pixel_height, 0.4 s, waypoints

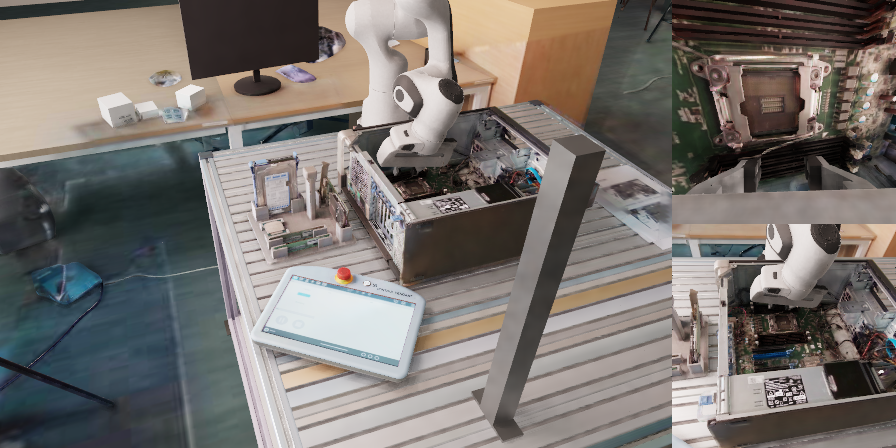R 189 763 1241, -27 93 25, -93 -19 -31, 38. Camera 812, 0 60 80, 100 0 0

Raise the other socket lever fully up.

R405165073497499499501
